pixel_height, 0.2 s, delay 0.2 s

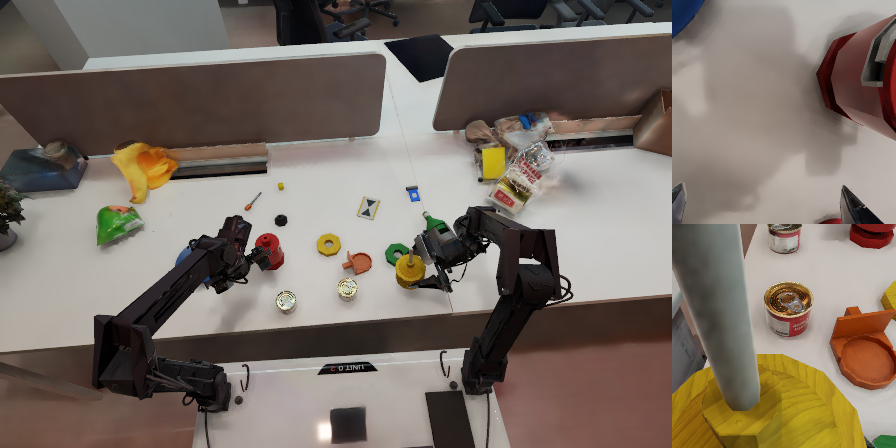R 170 817 412, -86 48 -18, -20 0 98, 74. L -255 826 415, -4 96 27, 88 -10 47, 74. Camera 913, -2 82 57, 100 2 0

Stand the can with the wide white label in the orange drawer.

R409272096500500500459 L276277084516568498501
